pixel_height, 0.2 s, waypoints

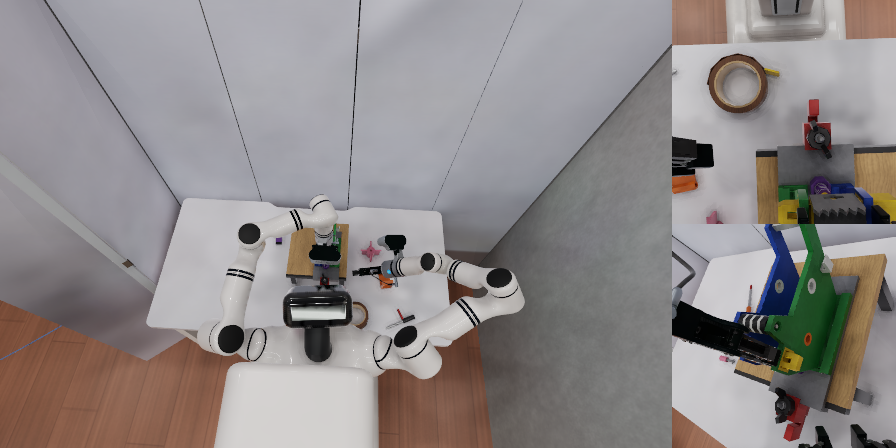R 85 1216 476, -62 75 21, 78 56 29, 22. L -34 1206 535, 0 100 0, -100 0 6, 54. Camera 1465, 0 88 48, 100 0 0

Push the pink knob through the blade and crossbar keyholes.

R359273250500500500499 L325255269500500500501
